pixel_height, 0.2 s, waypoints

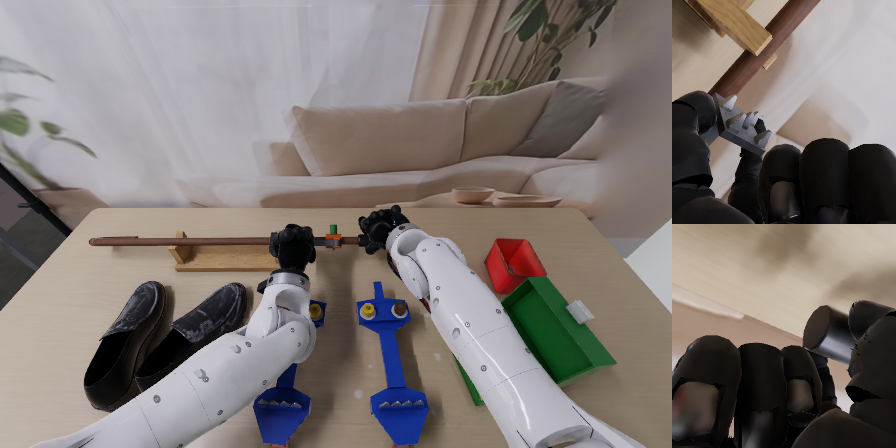R 80 547 475, -42 89 19, -2 21 -98, 27, tips -12 -131 202, 7 -166 202, -4 -124 120, -5 -129 104, 21 -117 96. L -102 515 437, -4 78 62, -3 -62 78, 31, tips -19 137 204, 2 171 194, -4 128 108, 4 136 94, 15 128 80. Camera 622, -1 72 70, 100 1 0

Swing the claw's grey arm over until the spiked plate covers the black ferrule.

R369240075500501500473t500500500i500500500m500500500r500500500 L300247127507498493491t500500500i500500500l500500500
